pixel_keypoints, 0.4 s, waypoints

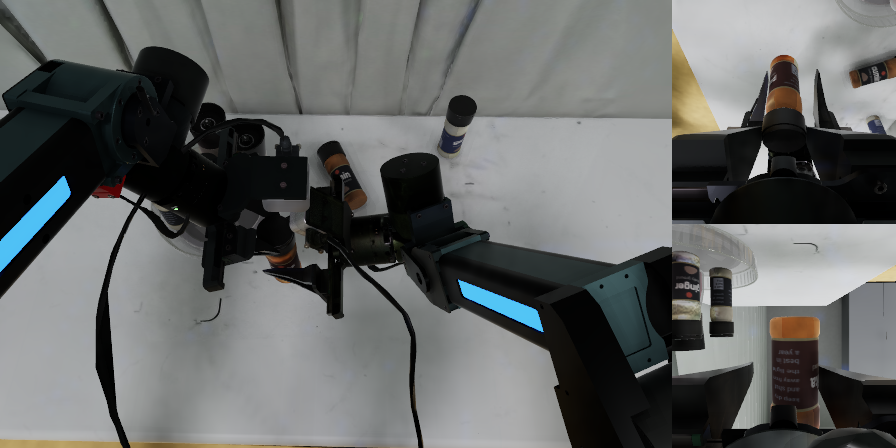R -73 32 618, -96 11 26, -2 90 -44, 54. L -71 9 552, 52 37 77, 0 -90 44, 40. Camera 719, -1 -44 -90

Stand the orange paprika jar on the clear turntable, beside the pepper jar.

R569520479470497477468577479 L351441502433487495431536513
